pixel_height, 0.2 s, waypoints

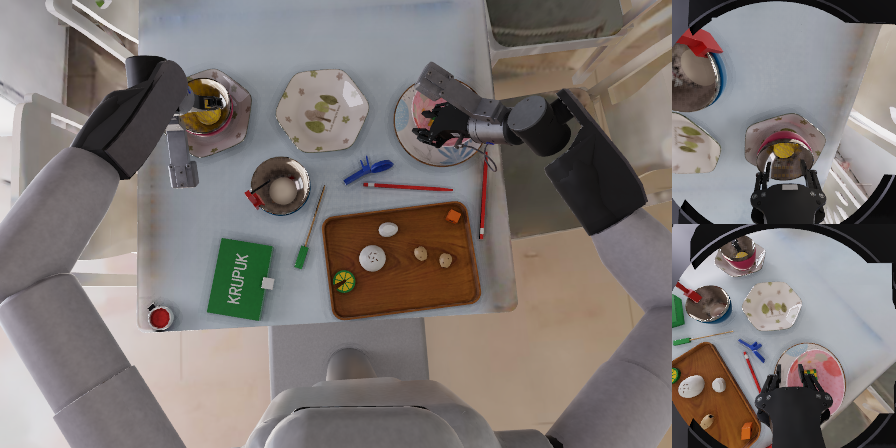R 167 882 331, -48 82 31, 51 -2 86, 31. L -274 923 380, -2 96 29, -100 0 -6, 56. Camera 1012, 0 99 15, 100 0 0

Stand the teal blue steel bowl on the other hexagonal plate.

R389139125502505506494 L194101127501500499499
